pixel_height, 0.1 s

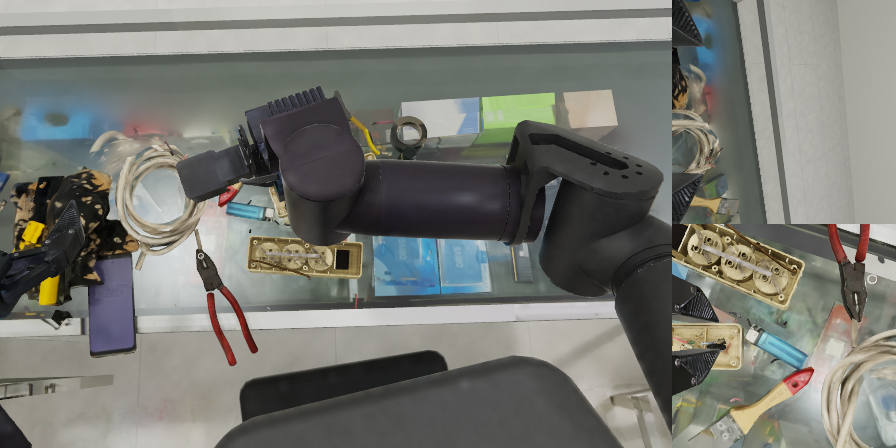R -68 804 228, -6 100 -2, -35 -1 93, 24. L -349 631 181, 9 56 82, 99 3 -14, 103. Camera 867, 0 97 22, 100 0 0

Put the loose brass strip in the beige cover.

R288213070496517509501
